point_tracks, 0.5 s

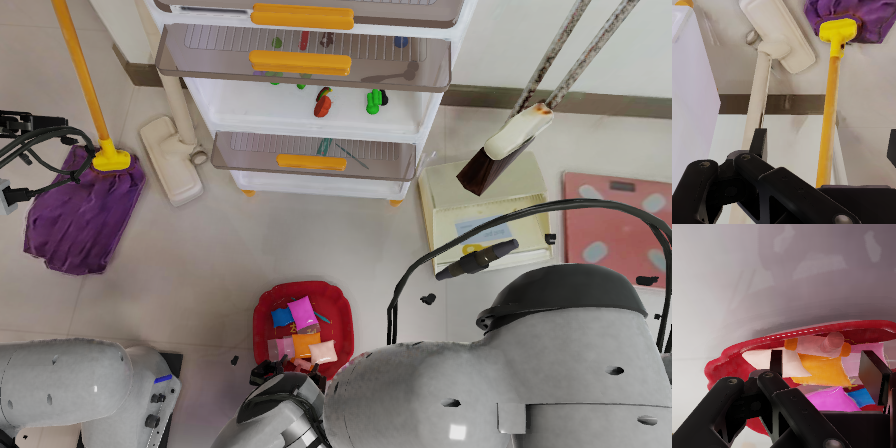R -72 283 892, 20 -12 97, -96 -23 17, 61. L -438 -143 649, 2 -19 98, -100 -7 1, 89. Camera 969, 0 -33 -94
0: (281.1, 395.3, 0.775)
1: (319.5, 371.3, 0.885)
2: (281.0, 360.0, 0.899)
10: (-33.7, 122.5, 0.532)
11: (-1.9, 123.0, 0.650)
12: (72.1, 128.0, 0.649)

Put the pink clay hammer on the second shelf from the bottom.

0: (284.8, 391.3, 0.791)
1: (321.4, 368.7, 0.902)
2: (283.6, 357.5, 0.915)
10: (-33.6, 122.6, 0.532)
11: (-1.9, 123.0, 0.650)
12: (72.3, 128.1, 0.649)
